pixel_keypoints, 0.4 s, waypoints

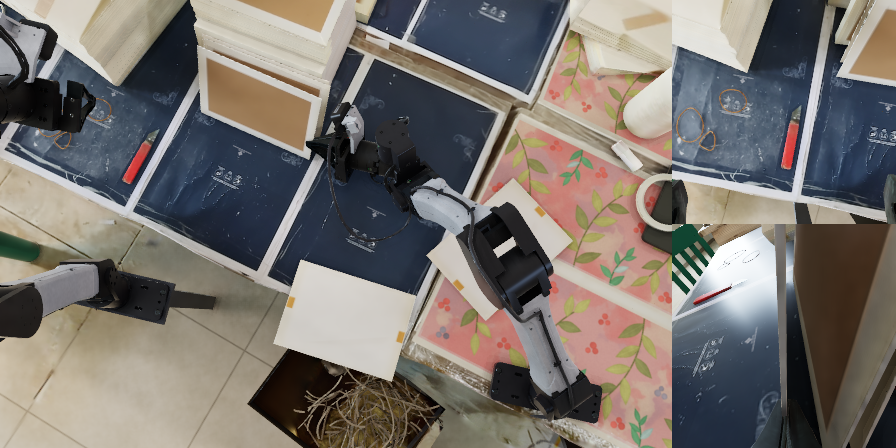R -44 -155 1056, -92 -25 29, 38 -75 54, 2. L -407 -189 792, 10 -29 95, 97 23 -4, 98. Camera 1062, 0 -17 -99

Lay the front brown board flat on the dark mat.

R535408466473392470477384467 L165316500261320500183293500
